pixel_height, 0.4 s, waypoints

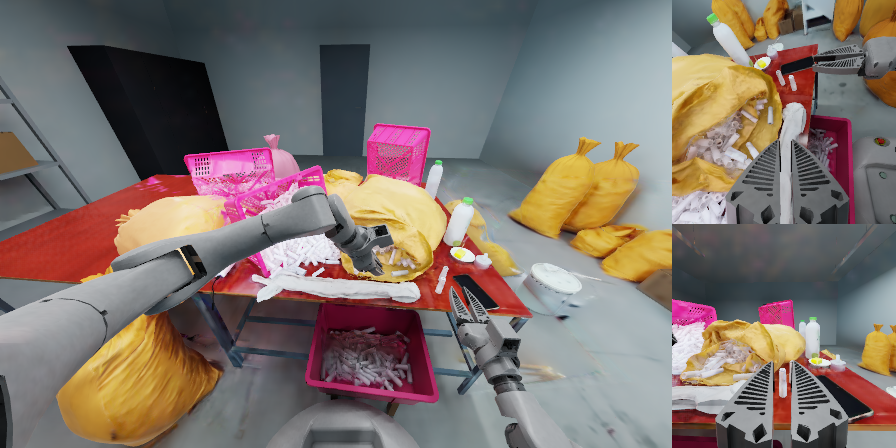R 395 544 427, 6 -1 100, 100 0 -6, 30. L 147 502 485, 49 82 30, 13 27 -95, 18. Base. Camera 659, 0 55 83, 100 0 0

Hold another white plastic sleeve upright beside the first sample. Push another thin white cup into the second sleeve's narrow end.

done
